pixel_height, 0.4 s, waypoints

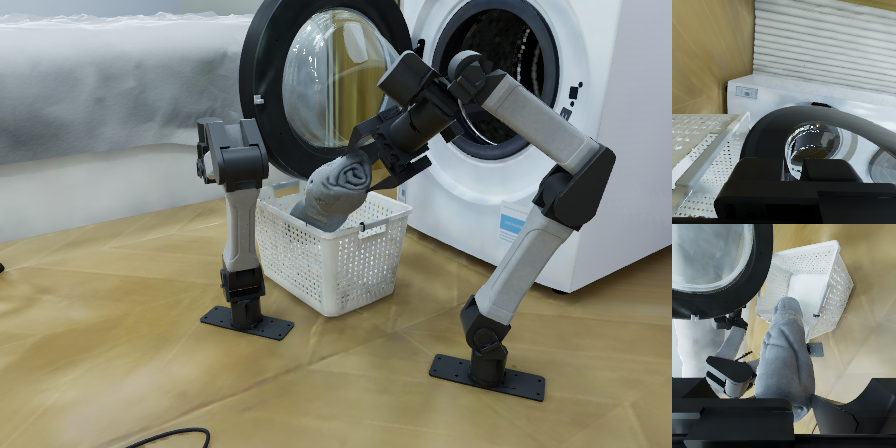R 35 262 892, -49 63 60, 55 76 -34, 66. L -125 325 1294, 87 -1 50, -9 -99 13, 0. Camera 629, 0 37 93, 100 1 0

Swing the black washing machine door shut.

R358172366499499499463 L305145316509519503500
